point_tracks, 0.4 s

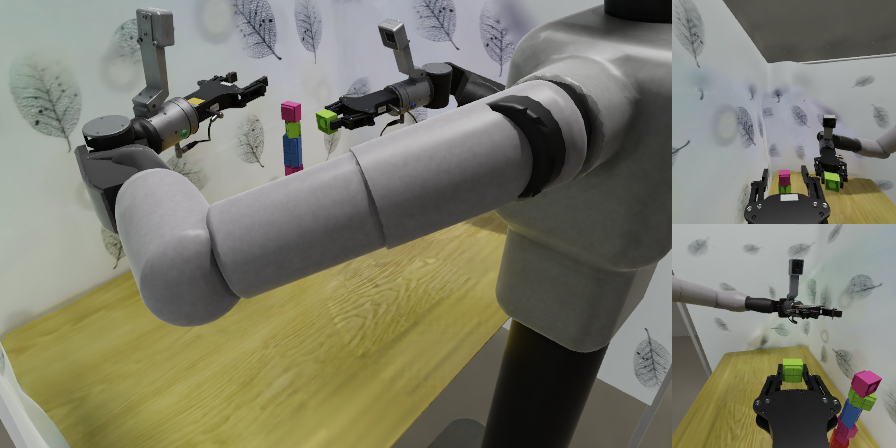R -9 -178 913, -79 38 -48, -61 -43 67, 31. L -148 -234 870, 52 -53 67, 85 29 -44, 57. Camera 632, 0 -84 -54
0: (383.1, 101.5, 0.971)
1: (339.9, 124.6, 0.896)
2: (321.8, 115.8, 0.930)
10: (193.8, 109.0, 0.789)
11: (264.1, 85.0, 0.853)
12: (227.0, 77.0, 0.887)

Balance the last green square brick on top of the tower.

0: (397.0, 93.9, 0.998)
1: (349.5, 103.8, 0.925)
2: (336.0, 96.2, 0.958)
10: (193.8, 109.0, 0.789)
11: (264.1, 85.0, 0.853)
12: (227.1, 77.0, 0.887)
